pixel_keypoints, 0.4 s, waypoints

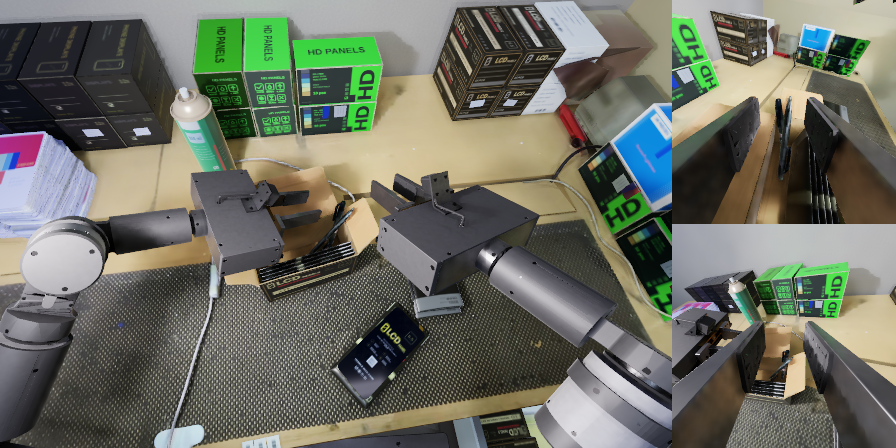R 74 -48 443, -52 -50 70, 85 -28 43, 31. L -49 -28 528, 83 -16 54, 47 73 -50, 36. Camera 630, 4 -46 -89

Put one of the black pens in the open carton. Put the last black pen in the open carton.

R623514495539452498567440494 L396490496477490499463457495
